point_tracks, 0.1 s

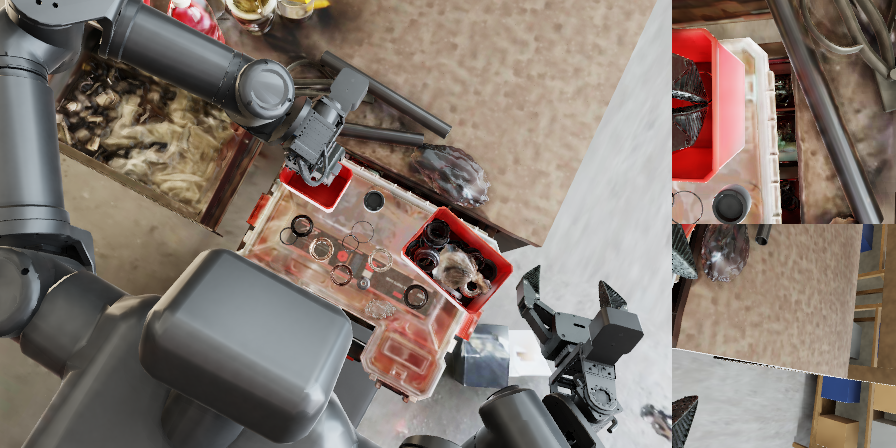R 365 67 878, 21 -70 69, 97 24 -5, 95. L -33 -91 1018, 0 14 99, 85 52 -7, 2. Camera 1061, 0 -14 -99
0: (574.1, 329.5, 0.796)
1: (531.8, 257.6, 0.881)
2: (603.8, 275.6, 0.876)
10: (315.6, 157.5, 0.899)
11: (323.1, 177.4, 1.017)
12: (312.7, 171.2, 1.019)

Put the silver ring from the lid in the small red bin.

10: (315.5, 159.7, 0.913)
11: (322.4, 178.7, 1.031)
12: (313.1, 173.2, 1.032)
